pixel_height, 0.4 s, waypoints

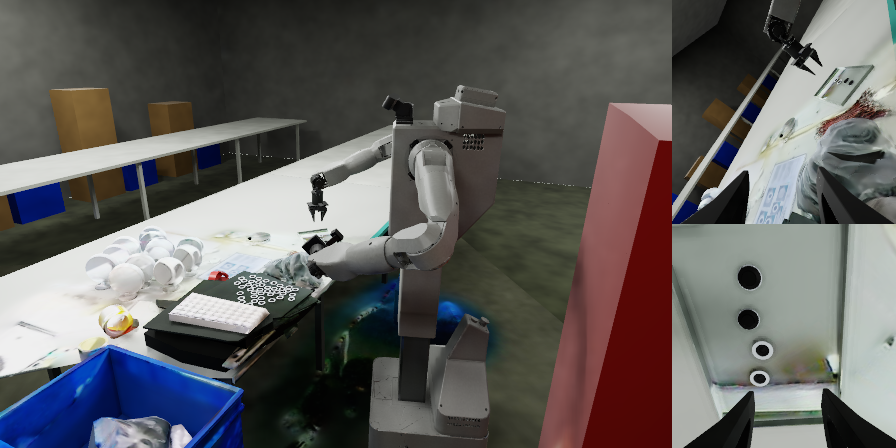R -96 775 2193, 0 100 2, -96 1 -29, 41. L -73 628 1528, -9 0 100, 64 77 5, 41. Base. Head -8 60. Camera 911, 0 34 94, 100 0 0

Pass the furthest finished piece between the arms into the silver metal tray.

R318219137500500500502 L317242283500500500501 B500500500
